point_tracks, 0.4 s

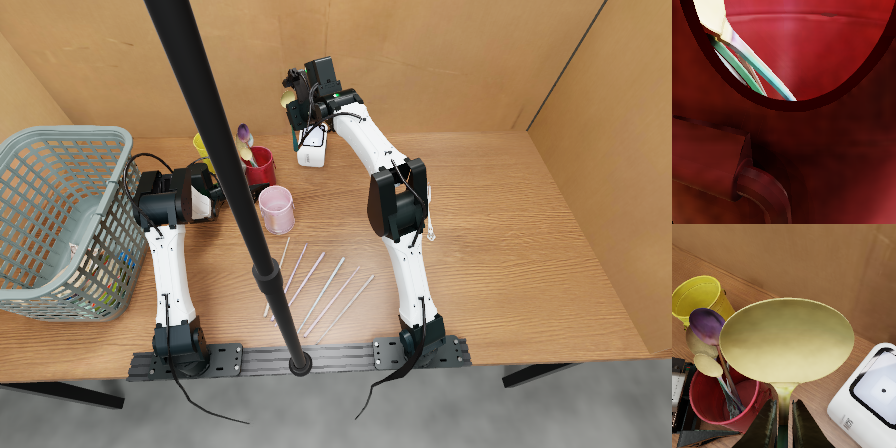R -115 -285 902, -58 -16 80, 76 -45 47, 7. L -242 -146 1076, 78 -41 46, 61 65 -45, 89. Camera 852, 1 -55 -84
0: (316.8, 110.1, 0.806)
1: (287.7, 116.4, 0.896)
2: (296.3, 113.3, 0.909)
10: (222.4, 191.4, 1.021)
11: (267.6, 187.8, 1.052)
12: (249.7, 167.0, 1.101)

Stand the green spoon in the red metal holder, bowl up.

0: (294.8, 119.6, 0.829)
1: (266.5, 122.8, 0.912)
2: (272.4, 119.7, 0.922)
10: (222.4, 191.4, 1.021)
11: (267.1, 187.2, 1.053)
12: (250.1, 167.5, 1.100)
